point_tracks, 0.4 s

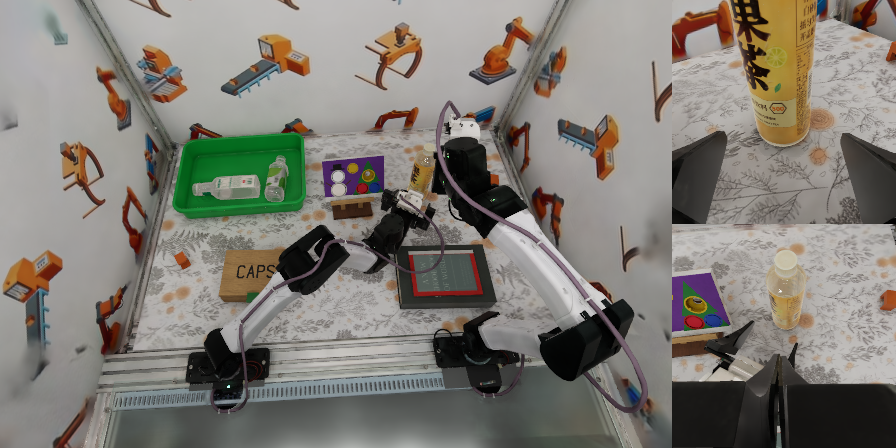R 243 -121 851, 2 -54 84, 100 1 -2, 0. L 225 -74 1079, 45 -80 39, 89 40 -22, 95. Camera 950, -2 -52 -85
0: (453.4, 196.4, 0.750)
1: (436.4, 171.9, 0.851)
2: (445.0, 171.9, 0.851)
10: (396.7, 231.9, 1.032)
11: (431.1, 206.5, 1.066)
12: (394.5, 191.5, 1.091)

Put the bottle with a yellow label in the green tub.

10: (396.7, 229.5, 1.033)
11: (431.5, 202.9, 1.061)
12: (394.3, 188.7, 1.090)
